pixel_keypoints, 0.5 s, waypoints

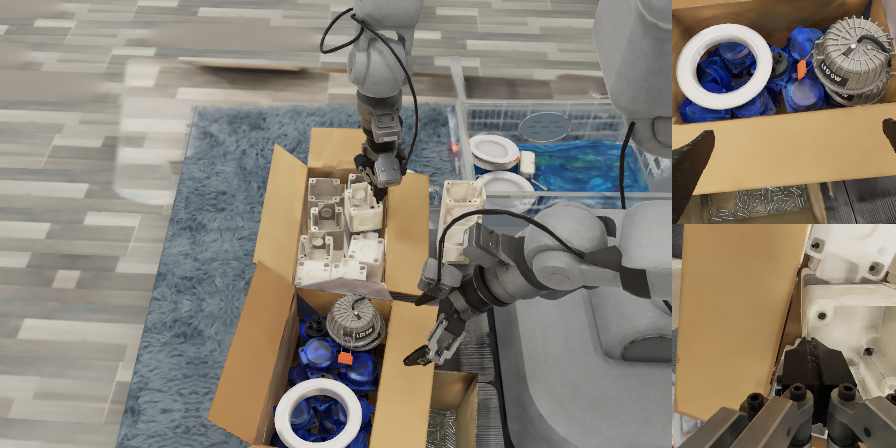R 79 -43 1392, 1 67 74, -98 14 -12, 3. L 108 162 1094, -54 48 69, 22 -72 66, 100. Camera 1160, -1 -68 -74

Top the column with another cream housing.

R545387493547459493538460494
